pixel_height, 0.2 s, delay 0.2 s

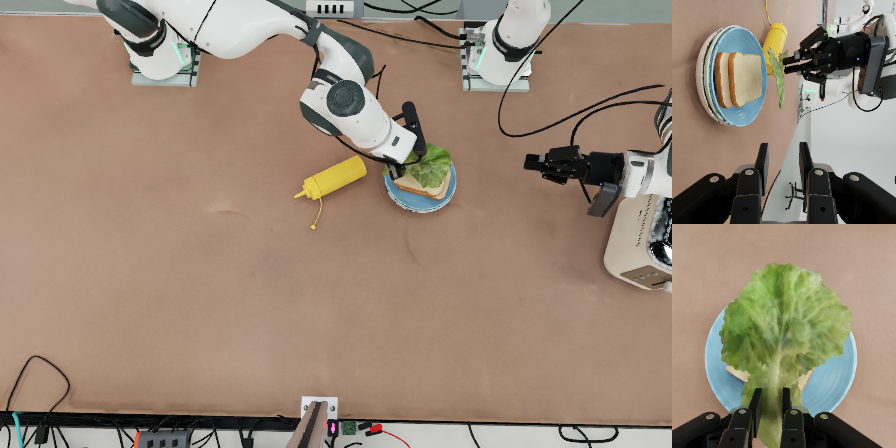R 163 922 467, 42 90 9, 19 1 -98, 21. L 455 844 435, -92 29 28, -28 -96 8, 28. Camera 1051, 0 95 32, 100 0 0

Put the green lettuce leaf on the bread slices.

R411171098500495498480 L531162206500500500501
